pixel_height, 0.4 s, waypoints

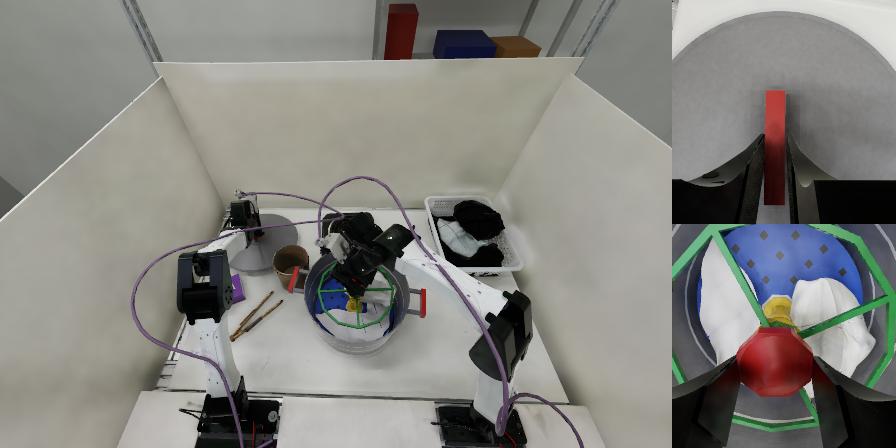R 37 679 370, -42 89 18, 41 1 91, 56. L -325 789 666, -12 59 80, 99 1 15, 15. Camera 873, -2 76 65, 100 2 0

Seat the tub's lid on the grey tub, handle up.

R355283194500500500483 L255222109509500501485
